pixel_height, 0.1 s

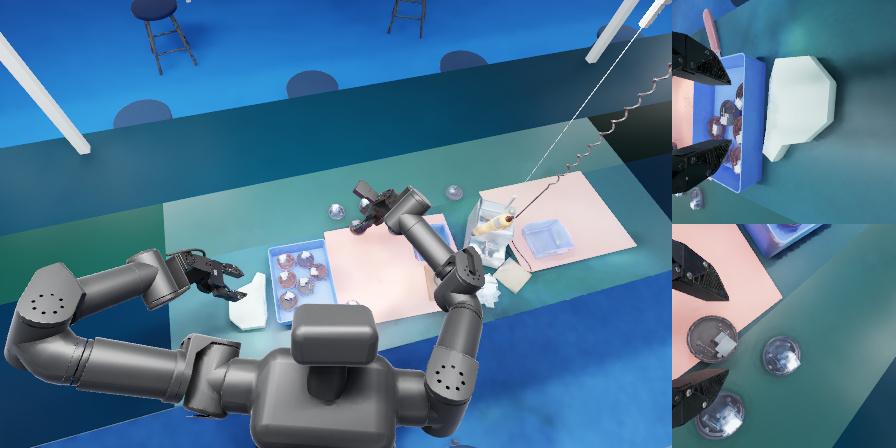R 106 1201 708, -44 87 23, 45 -1 89, 73. L -263 1108 418, 48 87 13, -27 0 96, 61. Camera 1272, 2 87 50, 100 -2 0

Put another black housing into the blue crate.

R358221065500501500501 L242286164500500500499
